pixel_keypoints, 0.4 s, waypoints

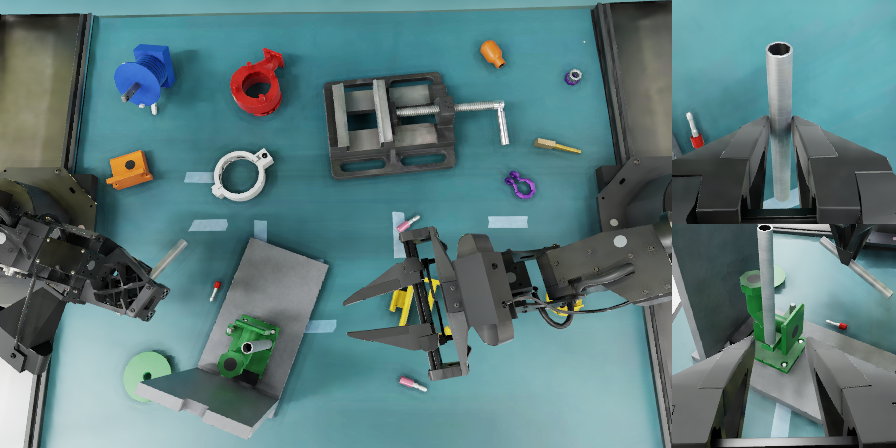R 22 100 490, -95 23 22, -18 -96 22, 28. L -264 81 614, 8 30 95, -84 -49 22, 12. Camera 673, -2 -23 -97

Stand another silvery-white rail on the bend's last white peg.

R635606500527674500518602501 L286511455317602419330608422
